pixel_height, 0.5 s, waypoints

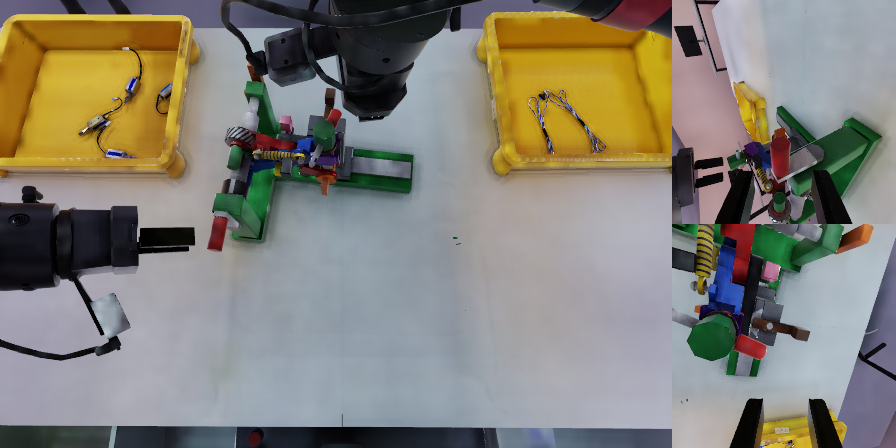R 28 375 293, -7 96 28, -14 -29 95, 29. L -185 436 111, 86 48 16, -49 87 6, 39. Camera 602, 0 96 29, 100 0 0

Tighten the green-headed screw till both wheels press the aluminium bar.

R324115233469471487501 L186240166500500500501
